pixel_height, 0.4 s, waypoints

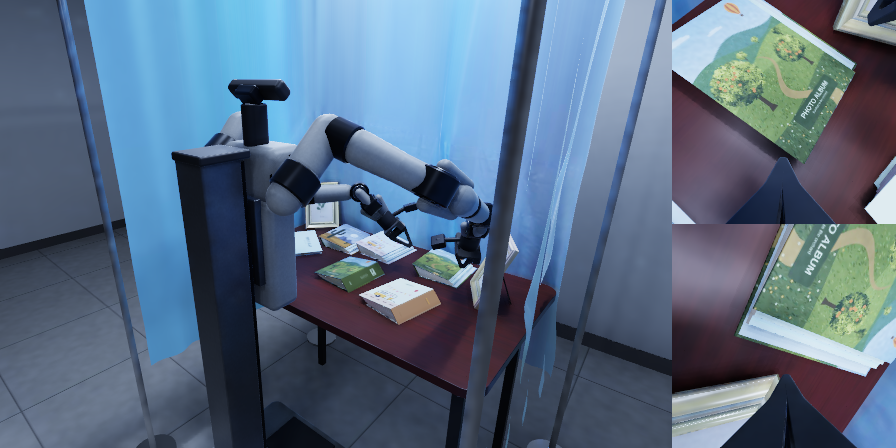R 393 552 1138, 1 93 37, 16 -37 91, 0. L 245 529 1250, 69 70 -18, -7 -17 -98, 0. Camera 626, 0 34 94, 100 0 0

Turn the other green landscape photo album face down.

R460273042501500500500 L409254062501499500500
